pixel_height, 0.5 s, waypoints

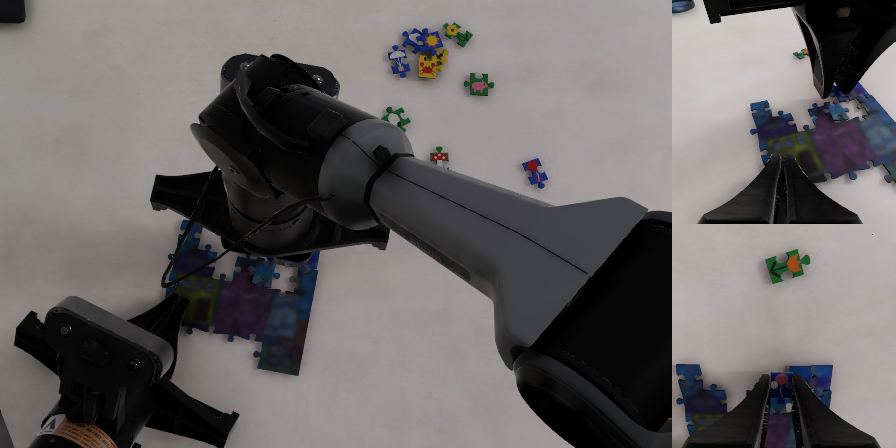R -1 808 250, 1 100 0, 99 -1 -17, 13. L -75 820 195, 37 50 78, 90 1 -44, 2. Camera 831, 5 95 31, 100 -6 0

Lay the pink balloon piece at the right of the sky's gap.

R271244017499500501496 L170316010499500501499
